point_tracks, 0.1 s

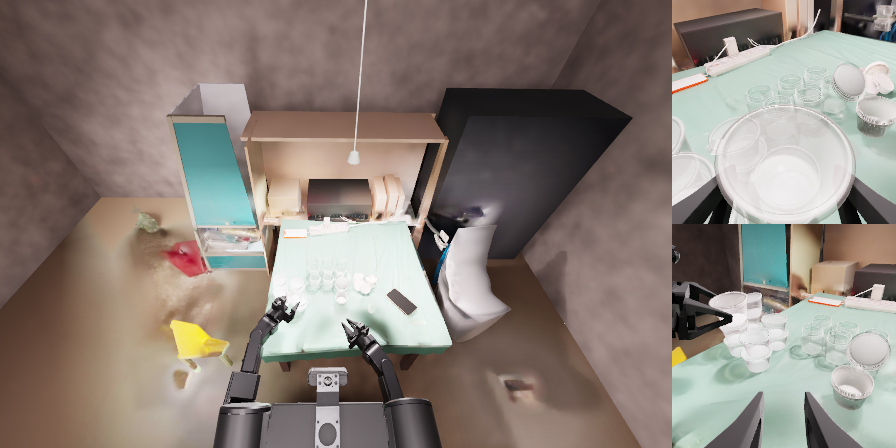R 42 425 1146, -63 -50 59, 78 -41 47, 25. L -202 356 1245, 50 -43 75, 84 46 -29, 60. Camera 1305, 2 -69 -72
0: (365.1, 344.3, 1.075)
1: (341.7, 325.9, 1.135)
2: (349.7, 319.7, 1.157)
10: (275.5, 318.0, 1.155)
11: (299.6, 305.0, 1.233)
12: (286.1, 295.6, 1.257)

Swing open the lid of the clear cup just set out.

0: (357.7, 342.7, 1.095)
1: (333.6, 326.5, 1.143)
2: (337.7, 321.9, 1.158)
10: (284.6, 325.3, 1.128)
11: (309.5, 312.8, 1.202)
12: (296.4, 303.0, 1.231)
